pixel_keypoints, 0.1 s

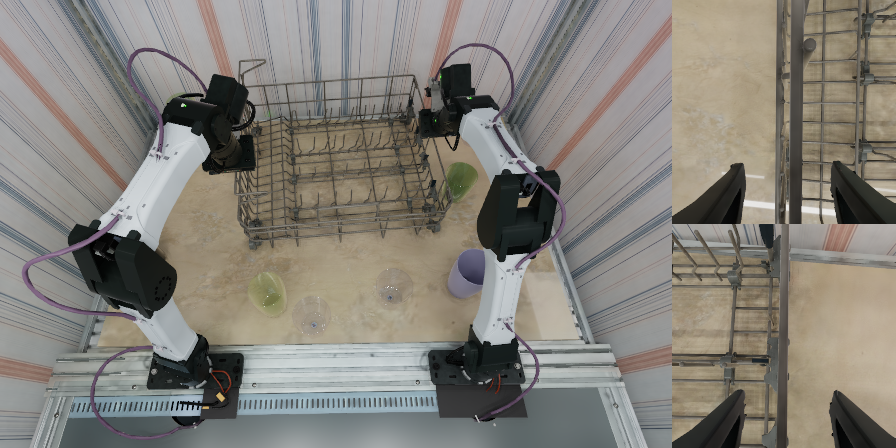R 245 -255 935, -6 -15 99, 99 -10 5, 46. L -219 -132 792, -7 10 99, 99 -11 8, 46. Camera 845, -1 -49 -87

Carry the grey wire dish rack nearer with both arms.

R609348507579358506607355506 L388384490418404491387409494
